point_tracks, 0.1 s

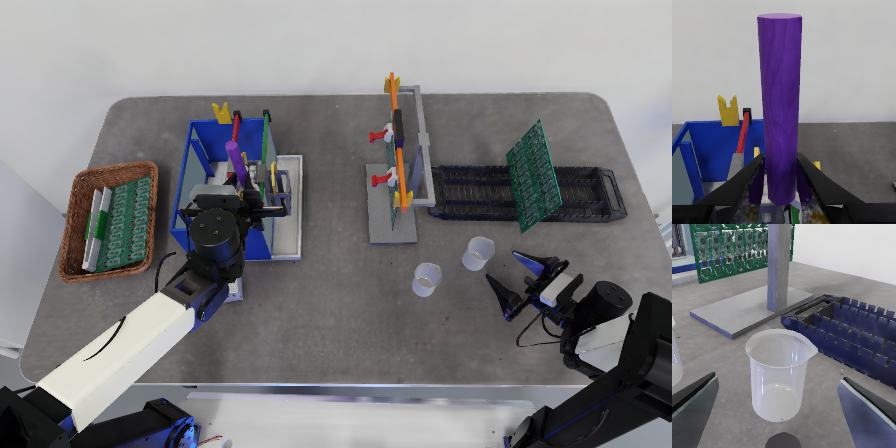R 338 85 848, -62 -58 53, 77 -57 28, 74. L -163 -79 734, 1 -78 62, 100 0 -2, 18. Camera 870, -2 -48 -88
0: (557.3, 306.8, 0.784)
1: (488.2, 280.1, 0.835)
2: (519.2, 252.3, 0.861)
10: (230.5, 233.7, 0.659)
11: (253.0, 178.8, 0.734)
12: (231.4, 178.9, 0.734)

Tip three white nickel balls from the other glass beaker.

0: (557.2, 306.9, 0.784)
1: (488.0, 280.2, 0.835)
2: (519.2, 252.3, 0.861)
10: (224.5, 219.9, 0.624)
11: (243.4, 164.5, 0.699)
12: (231.2, 164.6, 0.700)
